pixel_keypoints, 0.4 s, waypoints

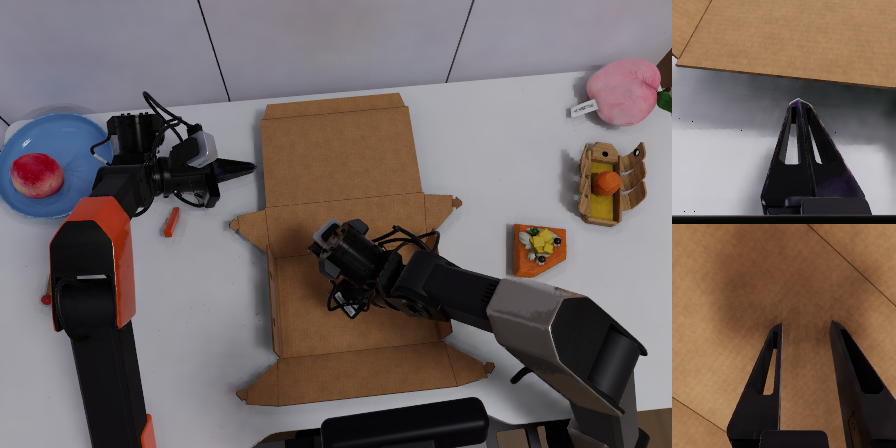R 21 83 860, -31 3 95, 71 -66 25, 28. L -143 -93 915, 89 -13 43, 26 93 -27, 0. Camera 870, 0 -34 -94

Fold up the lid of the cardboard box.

R540593519500601516523566517 L359430509431428508429412508
